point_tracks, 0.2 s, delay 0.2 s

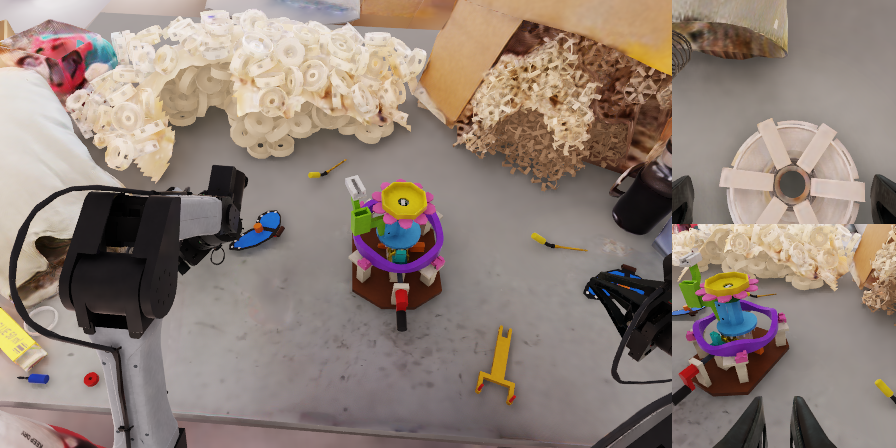R 359 80 608, -53 -51 67, 84 -39 37, 15. L -300 35 901, -62 17 77, 51 -65 56, 91. Camera 752, 0 -62 -78
0: (700.2, 346.3, 0.527)
1: (595.8, 289.7, 0.601)
2: (612.4, 278.2, 0.614)
10: (209.3, 231.8, 0.809)
11: (203.6, 223.3, 0.932)
12: (164.4, 260.9, 0.870)

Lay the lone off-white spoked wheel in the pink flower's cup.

0: (700.3, 346.2, 0.527)
1: (595.7, 289.8, 0.601)
2: (612.7, 277.9, 0.615)
10: (208.0, 231.6, 0.813)
11: (204.0, 221.8, 0.937)
12: (164.9, 260.2, 0.877)
